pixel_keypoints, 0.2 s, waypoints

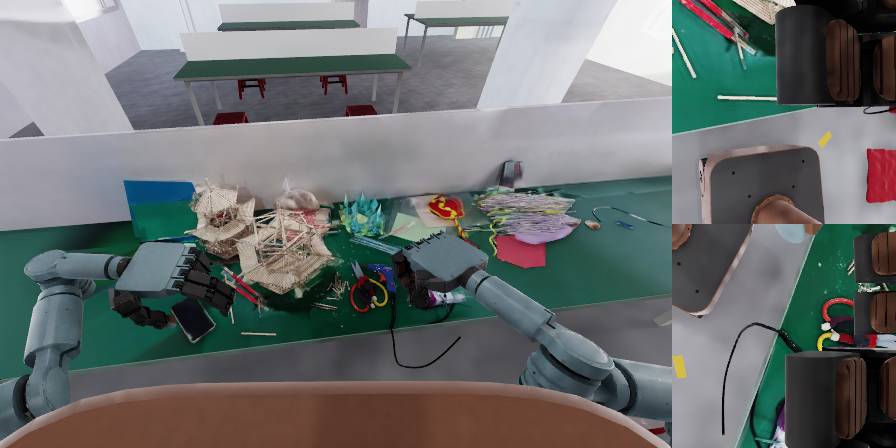R 156 137 573, -2 84 55, 5 55 -83, 24, tips -72 -78 104, -74 -110 111, -52 -122 109, -14 -81 62, 5 -92 53. L -297 180 569, 4 75 66, 94 -25 23, 97, tips -77 62 115, -97 171 112, -74 185 108, -12 83 61, 8 91 53. Base. Camera 822, 0 -72 -70

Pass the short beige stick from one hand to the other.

R585529500572587496577607505t500500500r500500500l500500500 L333575500388614500326642499t500500500i500500500m500500500r500500500l500500500 B519498496
